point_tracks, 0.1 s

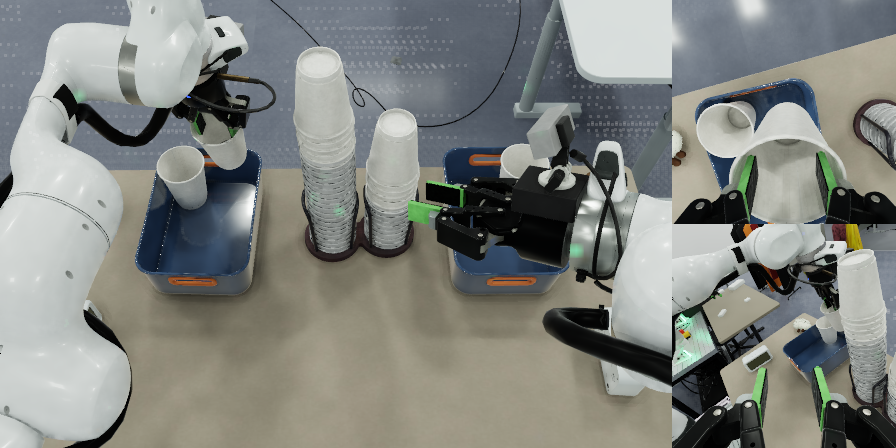R 104 -25 740, -85 -21 48, 52 -48 71, 44. L -201 -161 1101, 6 41 91, 98 17 -14, 56. Camera 1058, -2 -55 -83
0: (531.8, 224.4, 0.683)
1: (415.0, 215.2, 0.717)
2: (438.4, 189.4, 0.763)
10: (200.5, 86.7, 0.992)
11: (239.3, 132.8, 1.096)
12: (196.6, 125.8, 1.106)

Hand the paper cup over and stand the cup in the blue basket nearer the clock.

0: (532.4, 224.5, 0.683)
1: (415.7, 215.0, 0.718)
2: (439.2, 189.2, 0.763)
10: (202.8, 90.9, 1.003)
11: (240.6, 137.0, 1.107)
12: (197.9, 130.0, 1.117)
